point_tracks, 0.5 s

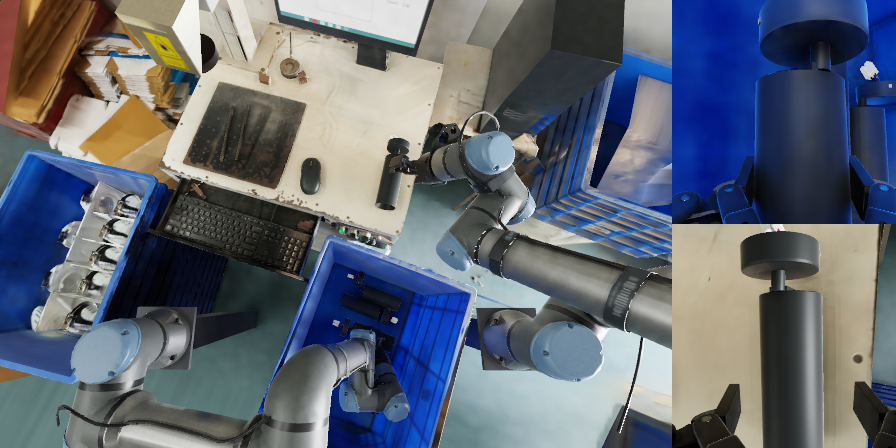R 188 -136 830, -31 -3 95, 90 30 30, 77. L 119 420 1133, -18 -34 92, 29 -91 -28, 61. Camera 868, 0 -24 -97
0: (430.3, 168.4, 0.716)
1: (389.1, 168.7, 0.816)
2: (418.3, 181.0, 0.845)
10: (377.3, 359.0, 1.022)
11: (371.0, 326.1, 1.121)
12: (364.1, 343.5, 1.144)

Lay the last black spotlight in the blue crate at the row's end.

0: (430.3, 168.4, 0.716)
1: (389.0, 168.6, 0.815)
2: (418.3, 181.0, 0.845)
10: (376.4, 354.9, 1.068)
11: (368.4, 327.7, 1.172)
12: (364.8, 336.1, 1.184)
